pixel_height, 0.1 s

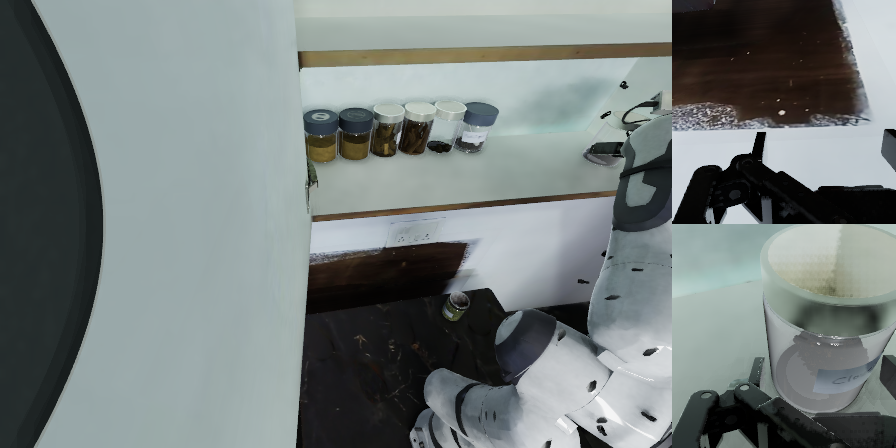R 712 353 607, 15 50 85, 98 0 -18, 88. L -351 696 424, 0 88 48, -100 3 -6, 88. Camera 1091, 0 72 70, 100 0 0

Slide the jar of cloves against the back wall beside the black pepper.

R611151737500500500497
